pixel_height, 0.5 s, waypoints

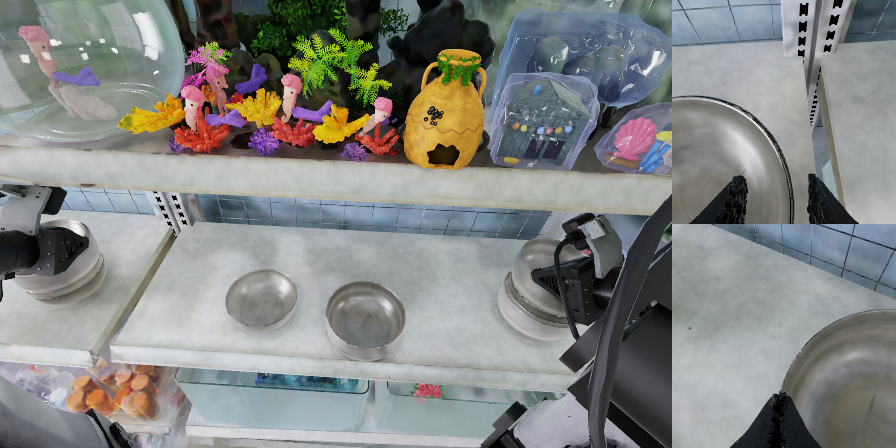R 321 407 325, -41 60 69, 87 5 49, 3. L -432 419 394, 7 63 78, 99 3 -12, 33. Camera 555, 1 68 73, 100 -2 0

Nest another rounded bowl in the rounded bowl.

R545270161506500499497 L073243136500500500501
